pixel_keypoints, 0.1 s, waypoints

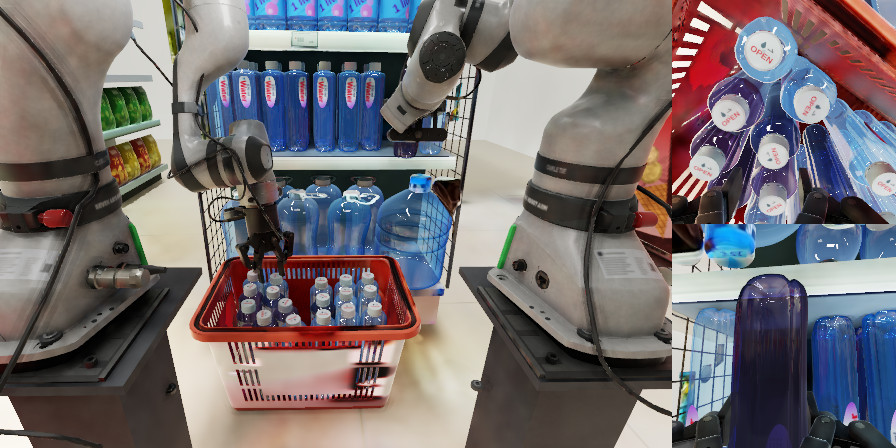R 182 -272 869, 6 -5 100, -100 -4 6, 58. L -154 123 825, 11 97 22, 81 -22 55, 51. Camera 735, 1 -92 -39

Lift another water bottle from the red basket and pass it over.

R576318569576339562561338559 L429530524448594521426606526
